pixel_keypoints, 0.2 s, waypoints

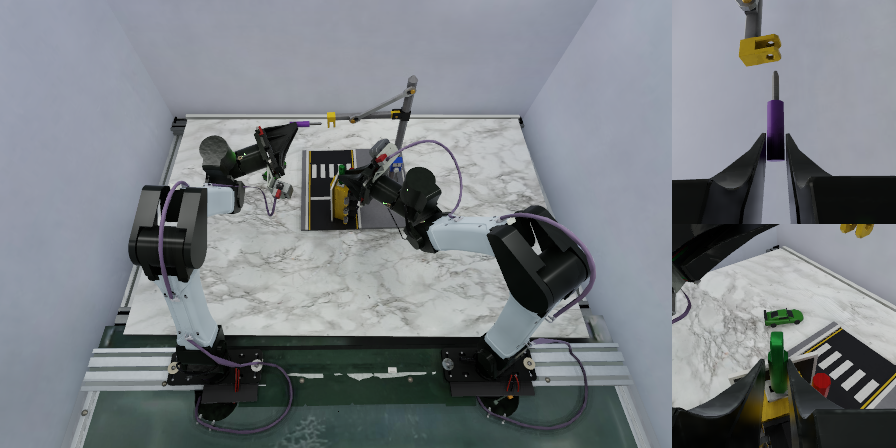R 20 -115 818, -79 -55 26, 61 -69 39, 14. L -98 -220 808, 93 -36 9, 1 26 97, 13. Camera 840, 0 -49 -87

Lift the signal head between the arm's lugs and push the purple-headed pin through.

R552461510503432505508423499 L409385500459362493457355508
